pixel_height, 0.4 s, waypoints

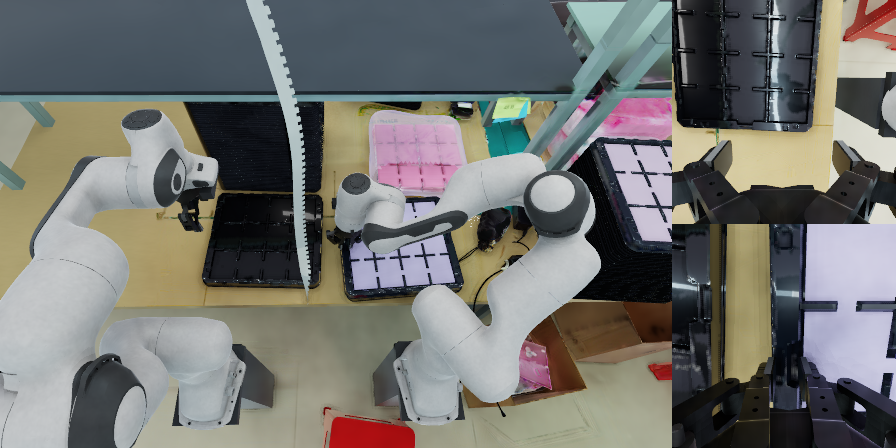R 46 1066 519, -5 100 -2, 99 5 9, 19. L -333 815 482, 2 100 -1, 3 -1 -100, 85. Camera 1135, 1 87 49, 100 -1 0

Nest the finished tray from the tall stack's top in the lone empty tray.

R346244070501500499481
